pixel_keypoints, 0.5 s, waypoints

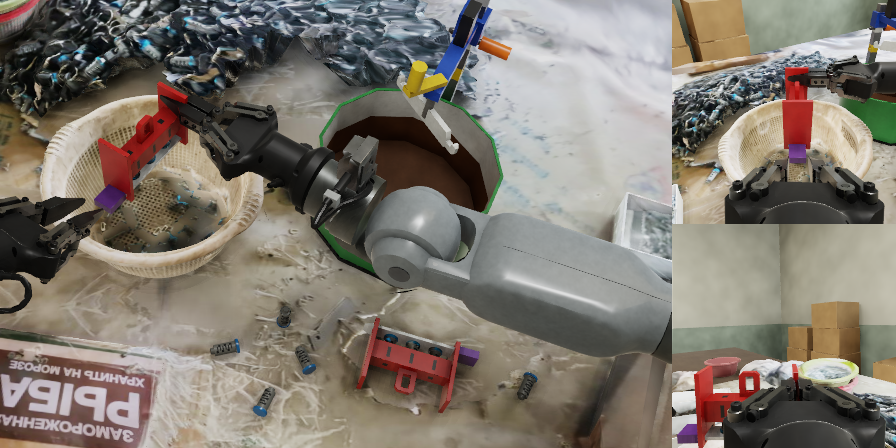R -181 -135 864, -86 -48 17, 49 -68 55, 5. L -251 -15 808, 35 -30 89, 86 47 -18, 23. Camera 851, 14 -56 -82

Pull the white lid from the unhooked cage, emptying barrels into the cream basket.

R427390500328322501340306498 L177527516282490513239452516
